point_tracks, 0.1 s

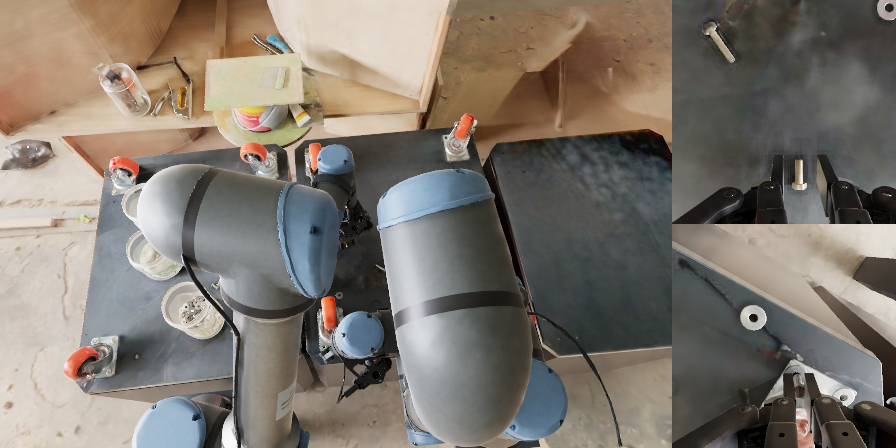R 16 281 1020, -8 32 94, -81 53 -25, 9. L 27 47 1138, 9 59 80, -93 35 -14, 25. Camera 1074, -2 -43 -90
0: (348.4, 340.4, 0.907)
1: (347.8, 340.0, 1.024)
2: (337.9, 347.4, 1.016)
10: (342.6, 214.1, 1.041)
11: (338.5, 244.8, 1.134)
12: (354.2, 238.8, 1.141)

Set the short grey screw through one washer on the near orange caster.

0: (348.5, 340.4, 0.907)
1: (346.4, 341.2, 1.022)
2: (339.6, 346.3, 1.018)
10: (342.8, 215.5, 1.044)
11: (338.6, 246.2, 1.137)
12: (354.4, 240.2, 1.144)
